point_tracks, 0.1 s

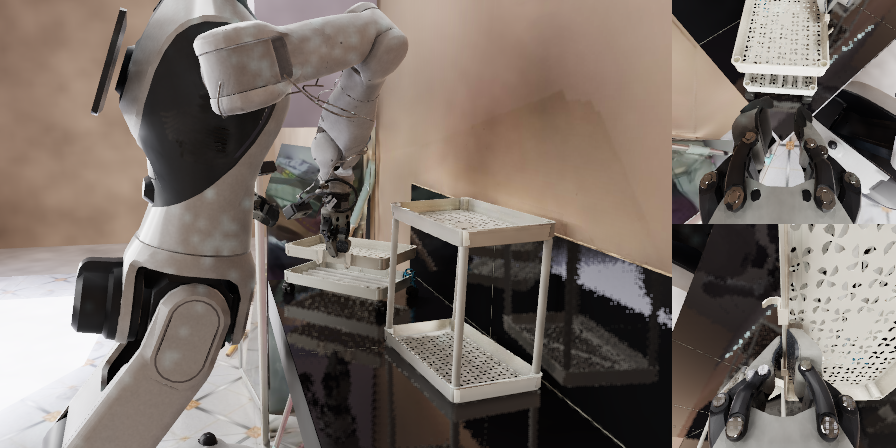R -3 69 1379, -4 98 21, 57 -15 81, 4. L -173 -12 1564, 75 57 -34, -50 16 -85, 22. Camera 448, 0 -98 -19
0: (336.6, 203.1, 1.354)
1: (331.8, 254.7, 1.369)
2: (337.7, 252.7, 1.389)
10: (239.2, 194.4, 1.605)
11: (265.8, 220.8, 1.546)
12: (275.3, 218.4, 1.582)

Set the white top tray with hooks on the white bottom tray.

0: (335.5, 203.4, 1.357)
1: (330.7, 254.7, 1.375)
2: (335.6, 253.0, 1.391)
10: (239.3, 194.4, 1.605)
11: (265.8, 220.7, 1.546)
12: (275.4, 218.3, 1.582)
